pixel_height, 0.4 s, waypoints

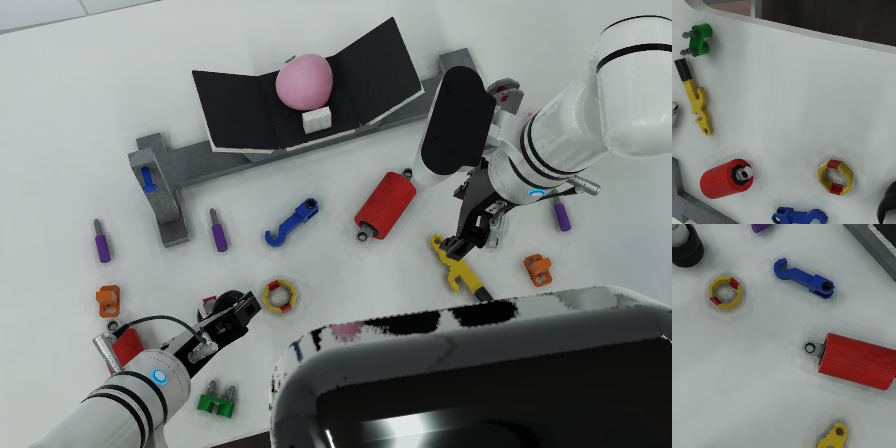R 127 801 325, -24 97 8, 30 0 95, 54. L -105 802 223, 30 73 61, -80 54 -25, 42. Camera 922, 0 93 37, 100 0 0

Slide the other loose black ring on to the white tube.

R460218121500501500501 L210321120512518524458
